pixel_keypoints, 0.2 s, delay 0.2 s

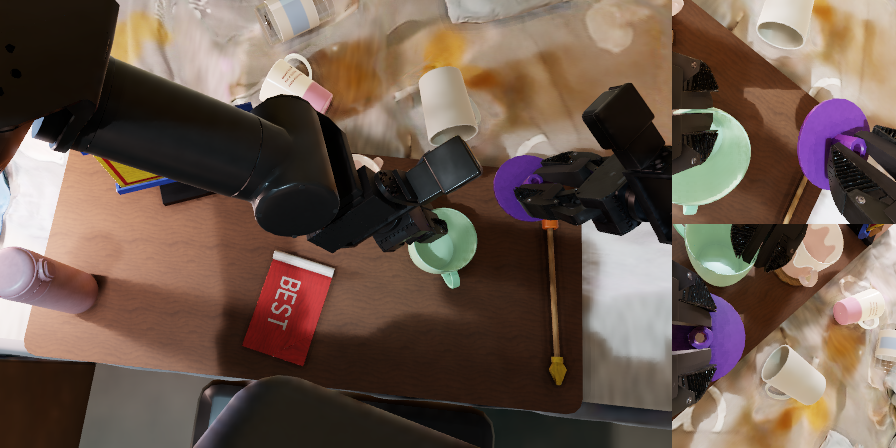R 262 -55 740, -37 -15 92, 72 -68 18, 21. L 133 -15 794, 48 -1 88, 44 87 -23, 4. Camera 925, 0 -26 -97

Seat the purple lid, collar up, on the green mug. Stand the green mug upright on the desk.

R771451500692445503703430498 L561484514595494513589477512
